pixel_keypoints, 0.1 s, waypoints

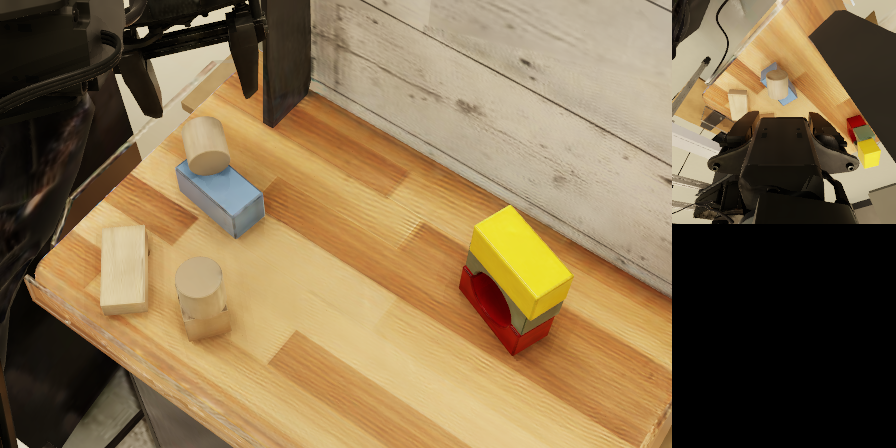R -85 -87 649, 15 75 64, 97 -23 4, 50. Camera 616, 0 -53 -84

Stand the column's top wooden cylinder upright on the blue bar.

R305099557305339539417295539
